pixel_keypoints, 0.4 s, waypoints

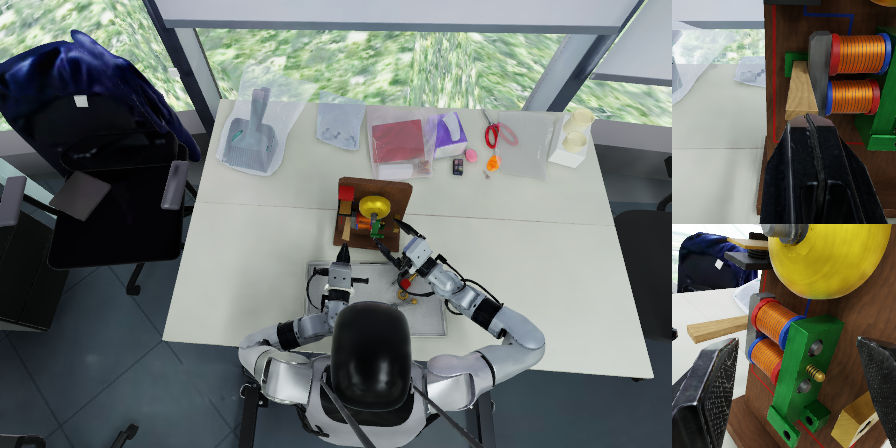R 118 17 914, -70 -66 29, 71 -70 11, 60. L 21 57 934, 12 -90 41, 99 10 -7, 0. Camera 1038, -1 -41 -91

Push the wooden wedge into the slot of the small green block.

R590564499538530499563491499 L503602507513530507505529507
